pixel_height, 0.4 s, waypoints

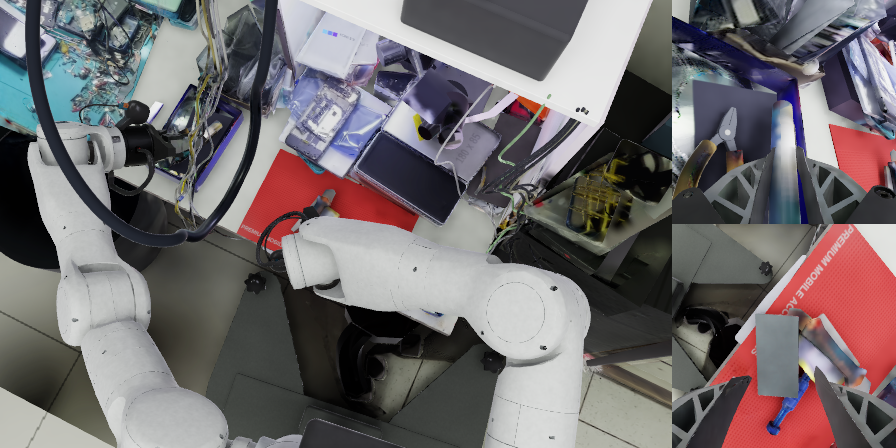R -37 1178 245, -5 97 23, -22 -23 95, 52. L -264 1210 468, 75 58 31, 65 -63 -42, 19. Camera 1261, 0 97 24, 100 0 0

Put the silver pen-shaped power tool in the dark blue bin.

R316251083500500500501 L203138047500500499515
